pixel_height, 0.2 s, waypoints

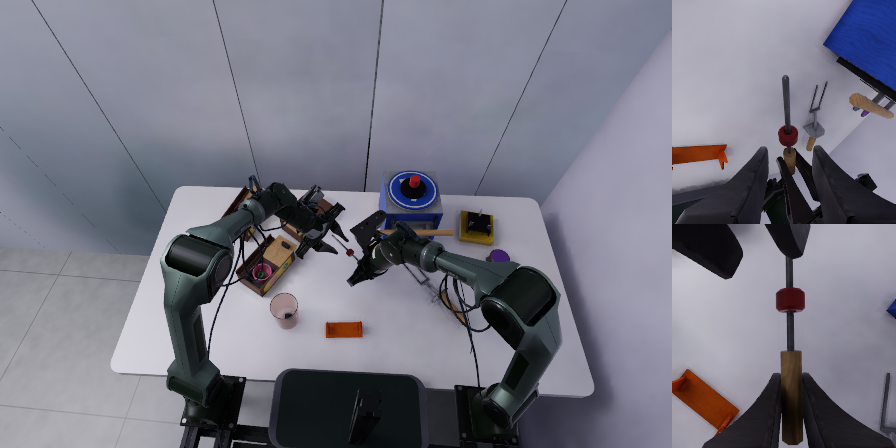R 74 862 446, -22 95 25, 76 0 65, 14. L 2 829 501, 64 76 -6, 65 -51 56, 35. Camera 981, 0 83 56, 100 0 0

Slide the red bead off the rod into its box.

R367269119500500500486 L346249132500501499501
